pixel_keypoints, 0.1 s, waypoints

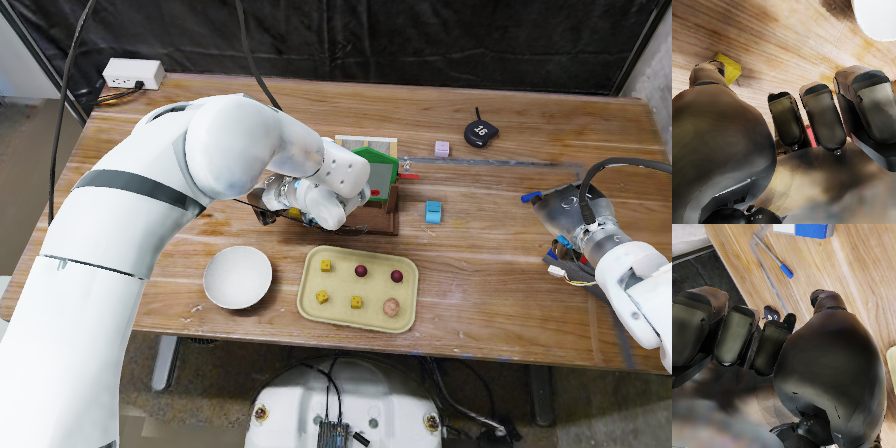R 360 12 766, 23 25 94, 10 96 -28, 28, tips 4 -139 243, 4 -174 243, 13 -139 144, 30 -147 139, 45 -146 122. L -106 -32 994, 3 44 90, -96 -24 16, 55, tips -45 127 241, -47 194 242, -17 145 149, 0 151 138, 18 158 128. Camera 900, 0 -52 -86

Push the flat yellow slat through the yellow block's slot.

R734482500712488501720534499t500499500i500501499 L442436494437469498466481498
